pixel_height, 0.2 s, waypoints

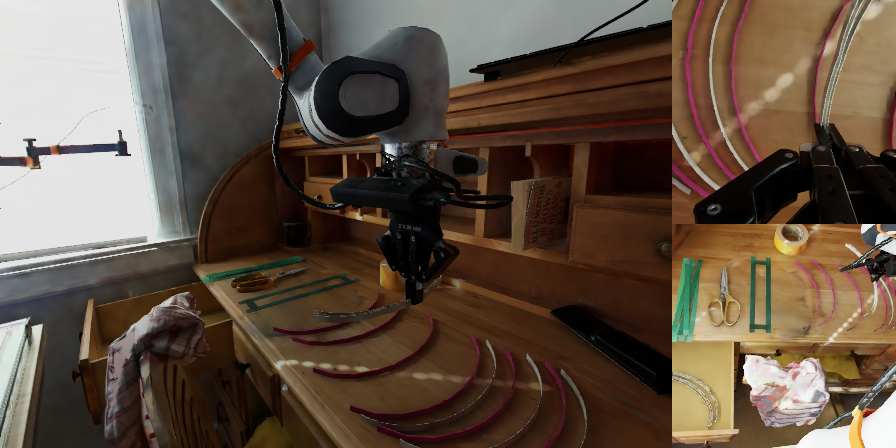R 106 204 450, 1 100 1, -61 0 79, 6. Camera 316, -1 20 98, 100 4 0

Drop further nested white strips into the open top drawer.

R410293117499500502495
